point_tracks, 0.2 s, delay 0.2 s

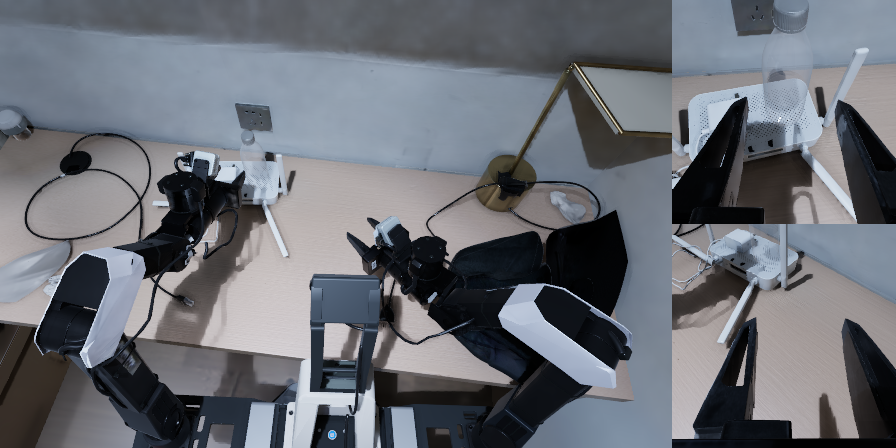R 52 11 809, -61 -57 55, 78 -54 31, 50. L -229 -110 860, 21 -64 73, 97 21 -10, 49. Camera 926, 2 -48 -88
0: (403.5, 266.8, 0.743)
1: (348.2, 239.2, 0.798)
2: (374.6, 220.4, 0.820)
10: (204.2, 207.1, 0.772)
11: (244.9, 176.1, 0.857)
12: (214.4, 169.8, 0.864)

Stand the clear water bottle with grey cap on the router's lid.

0: (403.4, 266.8, 0.743)
1: (348.2, 239.2, 0.798)
2: (374.6, 220.4, 0.820)
10: (195.0, 215.3, 0.741)
11: (237.8, 180.7, 0.824)
12: (205.7, 174.3, 0.830)
